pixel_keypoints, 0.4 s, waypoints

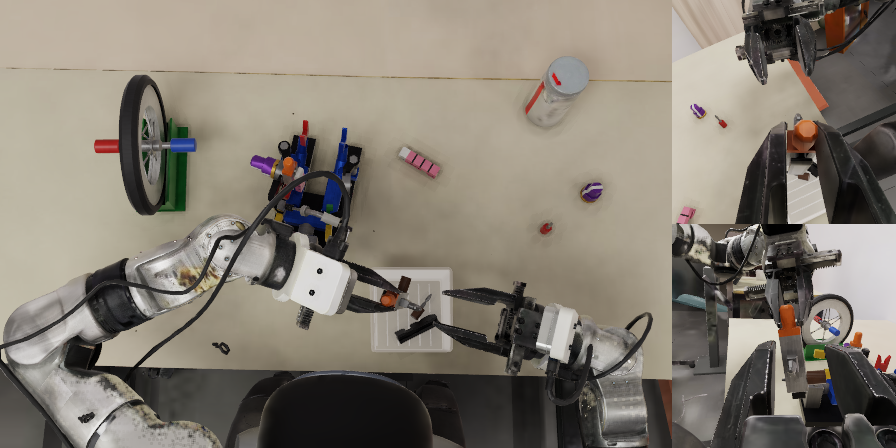R 113 87 748, -96 -27 -5, 26 -96 15, 28. L 50 75 743, 89 31 32, -33 94 3, 12. Camera 938, 0 -25 -97

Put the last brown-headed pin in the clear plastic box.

R748599443620577483632517492 L447547490548606510558580503
